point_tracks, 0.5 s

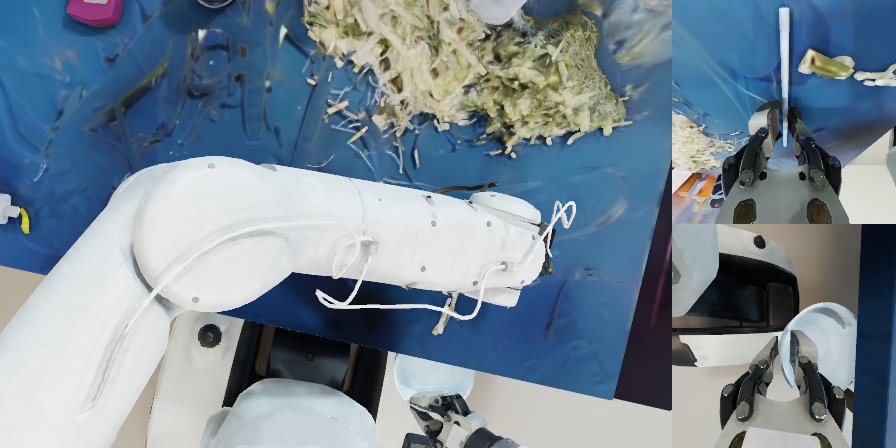R 127 275 933, -62 -33 71, 22 -94 -24, 15. L 145 12 849, -4 -5 100, -27 96 4, 8. Camera 855, 4 4 -100
0: (479.0, 447.8, 0.847)
1: (415.1, 411.6, 0.937)
2: (420.8, 391.9, 0.929)
10: (459.8, 238.7, 0.729)
11: (436.4, 241.9, 0.849)
12: (441.9, 222.7, 0.848)

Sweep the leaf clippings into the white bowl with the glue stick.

0: (479.1, 447.9, 0.847)
1: (416.3, 407.5, 0.935)
2: (419.6, 396.2, 0.931)
10: (455.1, 260.8, 0.730)
11: (432.5, 261.2, 0.850)
12: (438.0, 241.8, 0.849)
